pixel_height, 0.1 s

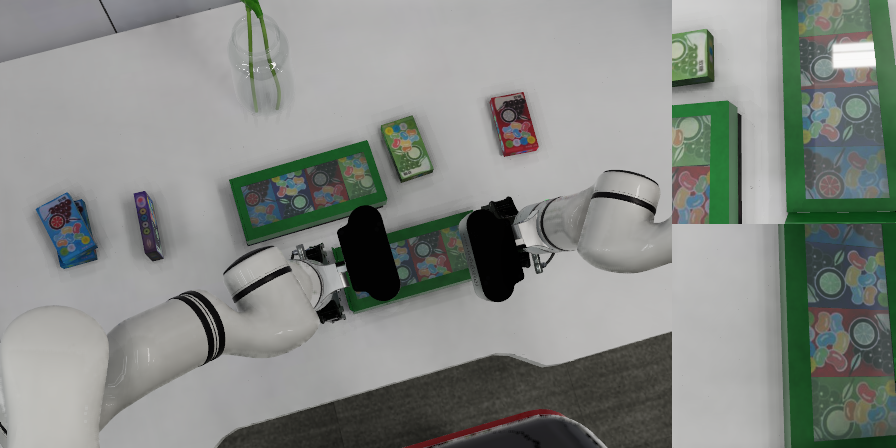R 203 1054 275, -17 97 19, -27 -23 94, 44. L -8 1032 212, 17 96 23, 29 17 -94, 13. Camera 1077, 0 96 27, 100 0 0

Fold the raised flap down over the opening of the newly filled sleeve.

R498239022507498510487 L333276058513502511496
